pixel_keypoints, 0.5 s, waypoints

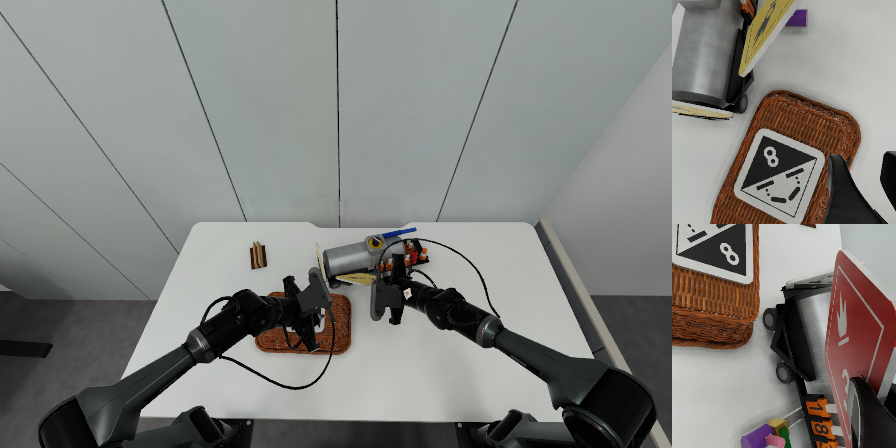R 106 149 784, -49 -4 87, 4 -100 -2, 4. L -43 204 718, 45 24 86, 39 82 -42, 24. Camera 955, -2 -63 -77

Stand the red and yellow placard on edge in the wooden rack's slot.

R578591528536559484537550478 L439603483485613463469603481
